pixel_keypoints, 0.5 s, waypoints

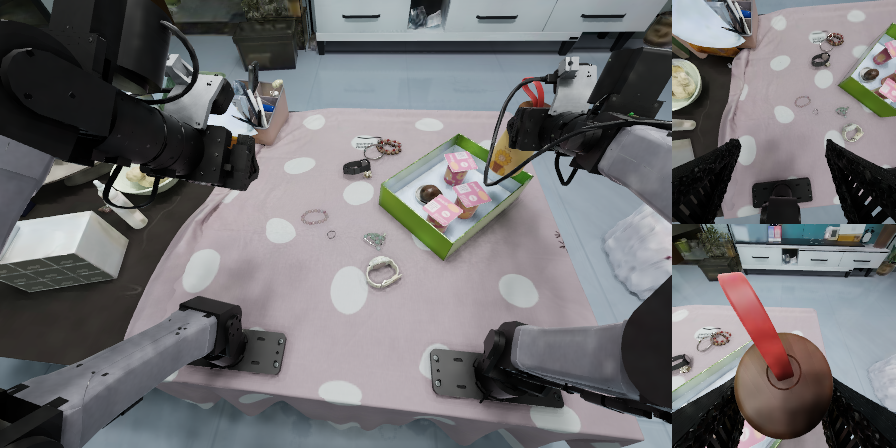R 362 -186 530, 9 -42 90, 100 4 -8, 61. L -162 -82 407, 16 2 99, 97 16 -16, 91. Camera 551, -5 -57 -82

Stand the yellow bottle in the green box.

R706418638655398611691399613 L325379502426425499354409502
